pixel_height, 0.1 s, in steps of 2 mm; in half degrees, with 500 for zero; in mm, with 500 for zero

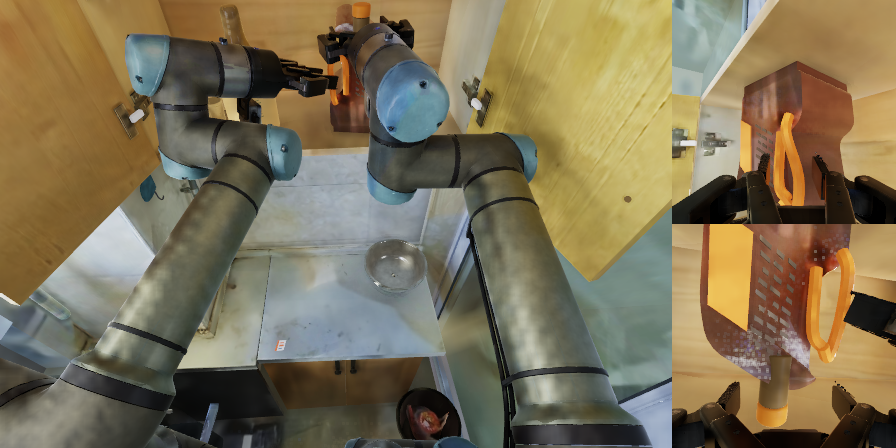R 31 174 639, -17 1 99, -98 8 -17, 87. L -30 254 625, 75 31 59, -61 -2 79, 43. Camera 1123, -2 73 69, 100 3 0

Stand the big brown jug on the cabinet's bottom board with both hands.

R358030474500500500501 L322079435500500500501
